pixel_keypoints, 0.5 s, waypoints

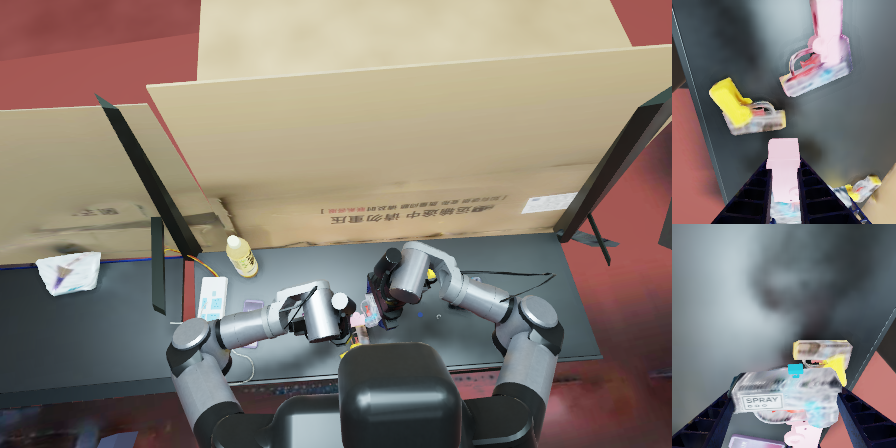R 103 222 1249, -14 41 90, 30 88 -35, 83. L 27 258 1234, 18 30 94, -15 -93 33, 22. Camera 1367, 0 -37 -93

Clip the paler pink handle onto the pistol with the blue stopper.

R549606500534608494542641506 L505638501512641498513652504
